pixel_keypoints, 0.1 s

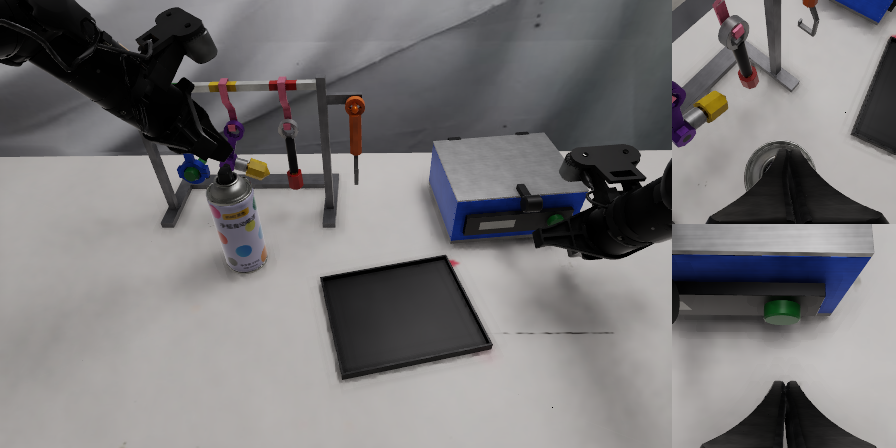R 315 29 585, 1 29 96, 100 -8 2, 0. L -138 -90 524, 50 33 80, 61 51 -60, 0. Camera 480, -5 -73 -68

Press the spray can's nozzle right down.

R796491500729534500748532500 L298303514388395513381385512
